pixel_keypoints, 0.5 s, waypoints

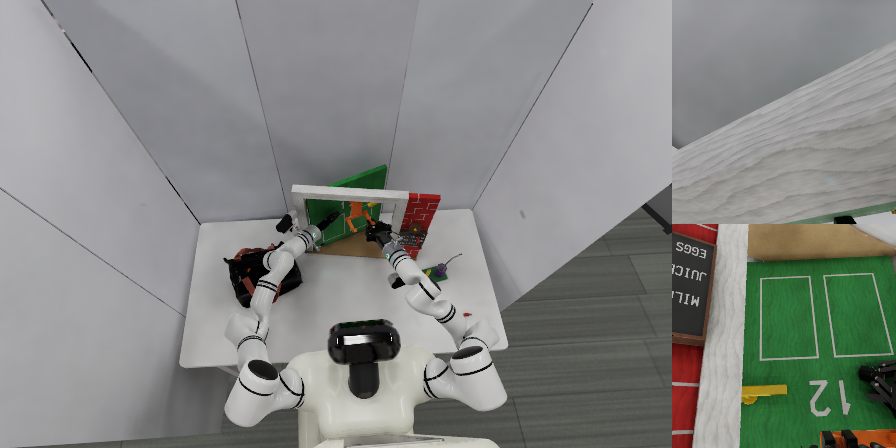R 116 -2 1197, -35 -56 75, -92 35 -17, 10. L -1 -31 1313, 54 -44 72, 55 -47 -69, 0. Camera 1371, -2 -49 -87

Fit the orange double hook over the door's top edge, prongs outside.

R543506517530475515525478516 L481510500501485500498489500
